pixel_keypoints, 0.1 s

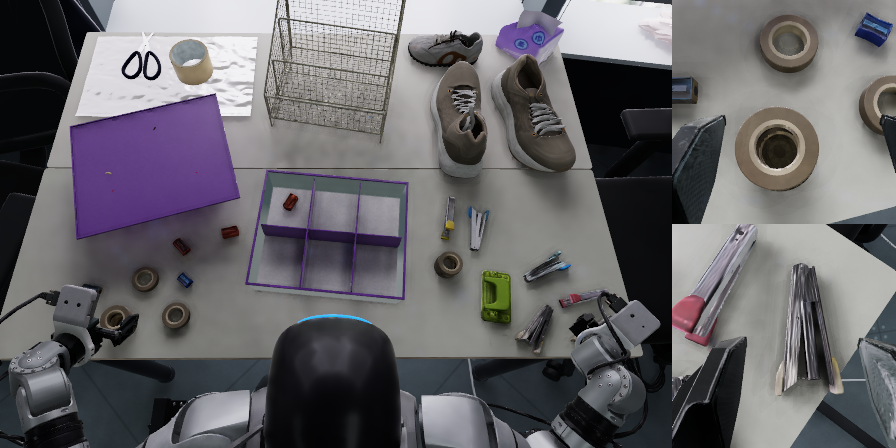R 463 190 791, 53 -3 85, 58 74 -34, 53. L -382 153 775, 15 -30 94, 98 20 -9, 74. Camera 851, 1 -41 -91

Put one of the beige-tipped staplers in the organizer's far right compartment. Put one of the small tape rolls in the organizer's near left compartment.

R769692492755637493789694491 L221703494297652497244635495
